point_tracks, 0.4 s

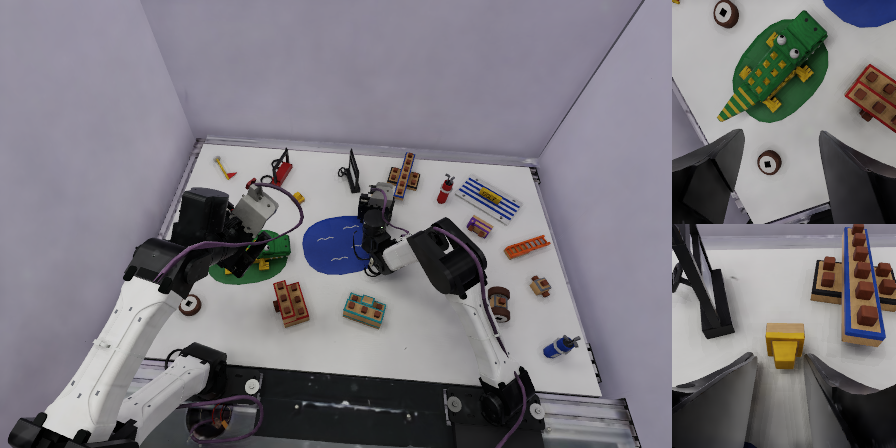R 117 -68 1084, 14 -77 63, 99 13 -5, 39. L -204 43 749, 19 -15 97, 76 64 -5, 66. Camera 882, 3 -56 -83
0: (372.0, 232.7, 1.009)
1: (365.3, 200.0, 1.086)
2: (384.7, 202.6, 1.083)
10: (205.8, 259.1, 0.633)
11: (252.8, 258.6, 0.747)
12: (221.5, 231.5, 0.752)

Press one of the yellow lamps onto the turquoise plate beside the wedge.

0: (372.2, 231.8, 1.007)
1: (371.8, 200.3, 1.084)
2: (378.4, 201.1, 1.082)
10: (205.8, 259.0, 0.633)
11: (253.0, 258.7, 0.747)
12: (221.3, 231.3, 0.752)
